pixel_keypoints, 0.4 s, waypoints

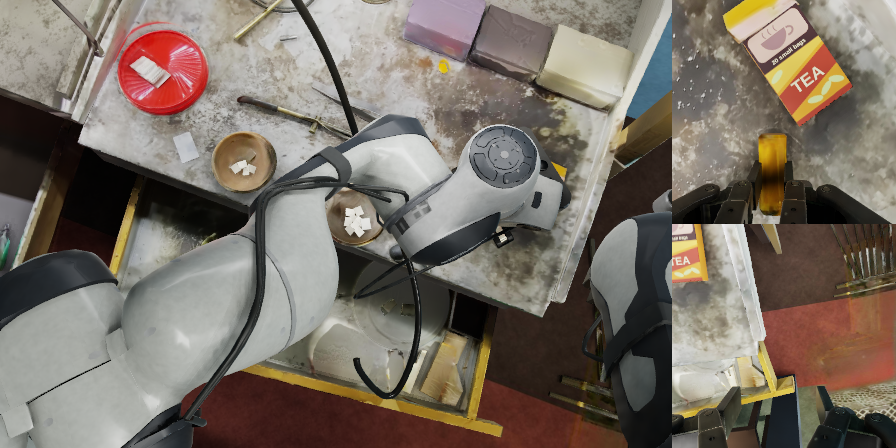R 367 110 813, -6 34 94, 88 47 -11, 66. L 223 -15 981, 16 17 97, 46 86 -22, 21. Camera 968, 0 -23 -97

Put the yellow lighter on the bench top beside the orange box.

R832592500752603500808649500 L645449504642479507636463502
